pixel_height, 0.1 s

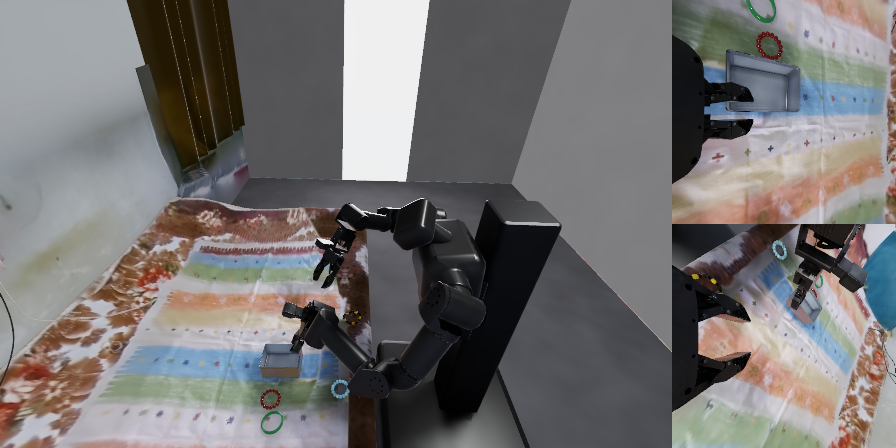R -74 986 1049, -47 81 -36, -60 1 80, 30. L -169 1101 808, -48 88 3, 5 -1 100, 2. Camera 1173, 0 54 84, 100 0 0

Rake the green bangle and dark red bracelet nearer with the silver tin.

R320284187500500500499 L295347067500500499498
